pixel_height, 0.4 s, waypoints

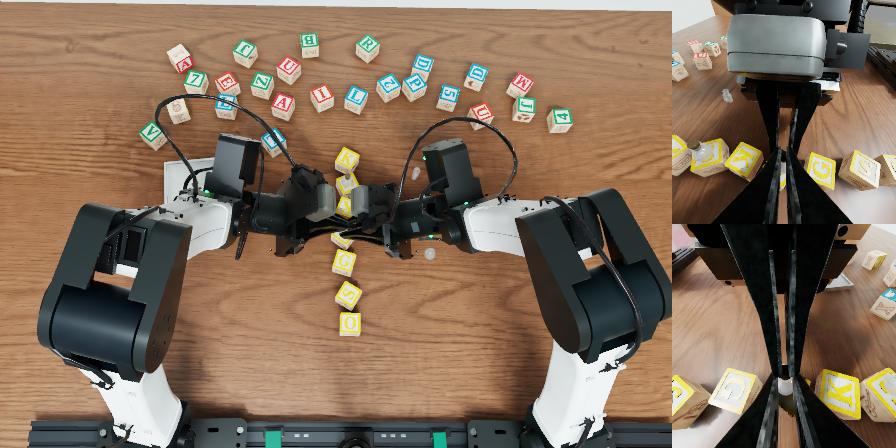R 32 832 289, -90 43 -2, -2 1 100, 14. L 18 807 290, 91 41 2, 5 -6 -100, 7. Camera 877, 2 94 34, 100 -2 0

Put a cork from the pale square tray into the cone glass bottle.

R348230045500500500496 L340222078504501499515
